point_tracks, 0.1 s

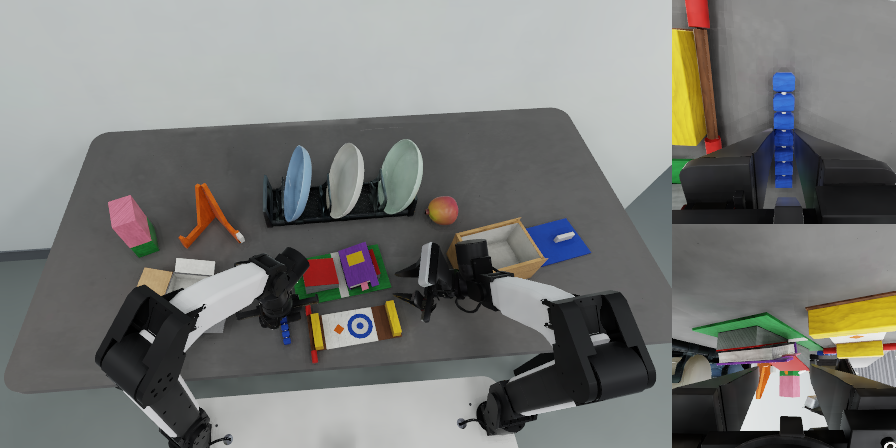R 144 138 883, -81 11 58, -27 81 -52, 46. L -120 220 889, 1 56 83, -97 19 -12, 16. Camera 878, -1 -55 -83
0: (451.5, 283.9, 0.813)
1: (402.3, 272.1, 0.900)
2: (396.9, 298.3, 0.865)
10: (276.4, 299.8, 0.789)
11: (275.7, 322.4, 0.886)
12: (291.2, 318.9, 0.891)

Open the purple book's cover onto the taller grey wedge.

0: (448.6, 284.5, 0.819)
1: (398.2, 281.4, 0.895)
2: (396.4, 290.1, 0.883)
10: (276.3, 299.8, 0.789)
11: (278.7, 321.7, 0.887)
12: (288.0, 319.7, 0.890)
